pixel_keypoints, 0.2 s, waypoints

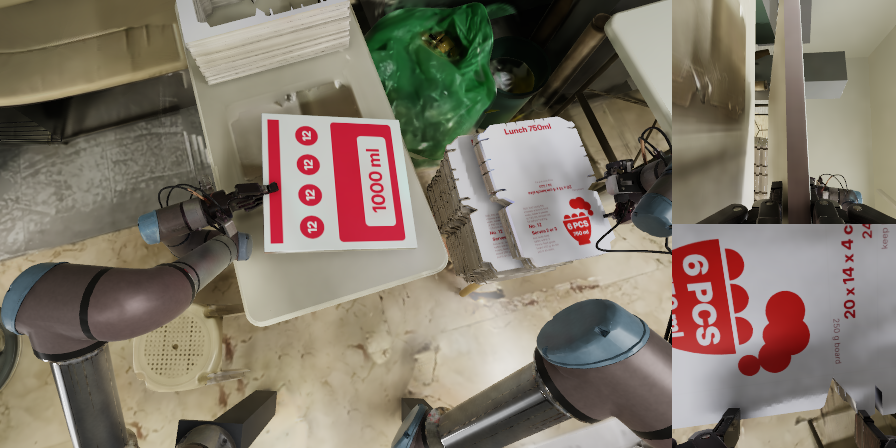R 695 -67 979, 3 17 99, -7 -98 17, 88. L -158 -86 950, 93 -31 17, 7 -29 -95, 20. Camera 1036, -3 -26 -96

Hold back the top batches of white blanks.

R800442488768491489761431490 L383473506430450516431454496
